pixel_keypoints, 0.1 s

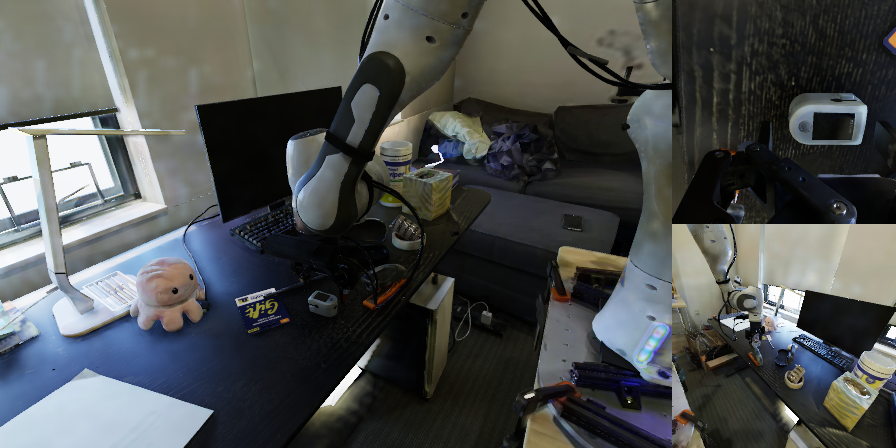R -21 152 755, 7 89 45, -88 -16 44, 82. Camera 506, -5 -90 -44

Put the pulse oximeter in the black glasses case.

R483546514510628510467608513
